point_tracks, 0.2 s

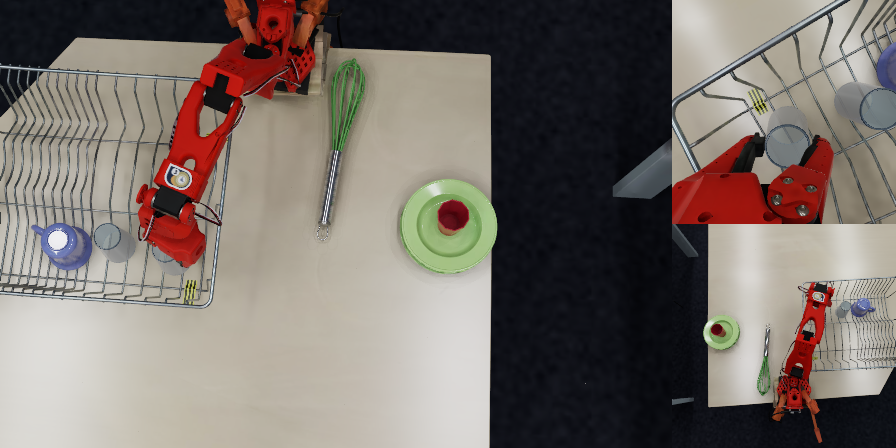R -212 34 1197, -8 41 91, -84 -53 16, 36. Camera 1262, 1 -22 -98
0: (160.2, 210.8, 1.088)
1: (186.4, 262.3, 1.193)
2: (150.6, 238.8, 1.202)

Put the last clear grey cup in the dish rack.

0: (162.6, 212.6, 1.105)
1: (176.8, 255.7, 1.213)
2: (164.2, 247.4, 1.216)
